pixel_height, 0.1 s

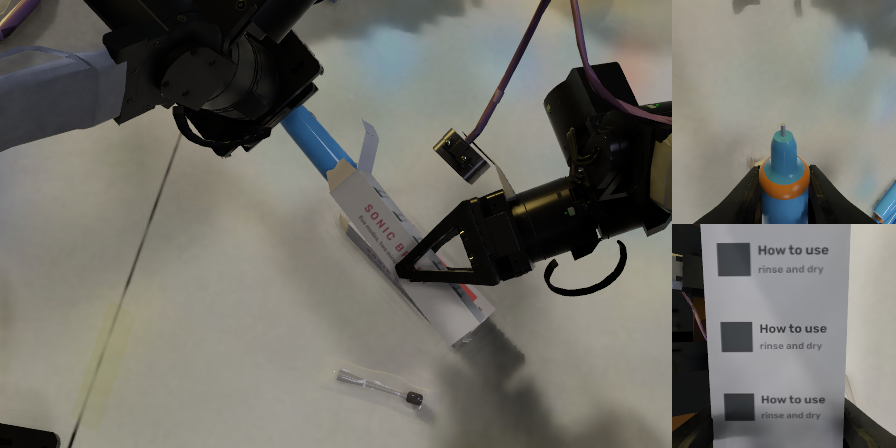R 109 589 186, -88 42 -23, 34 88 31, 49. L -12 559 323, 27 89 36, 73 -44 53, 22. Camera 724, 6 93 35, 100 -7 0

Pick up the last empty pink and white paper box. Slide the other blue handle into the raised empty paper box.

R419266135500500500498 L299121149491506495478
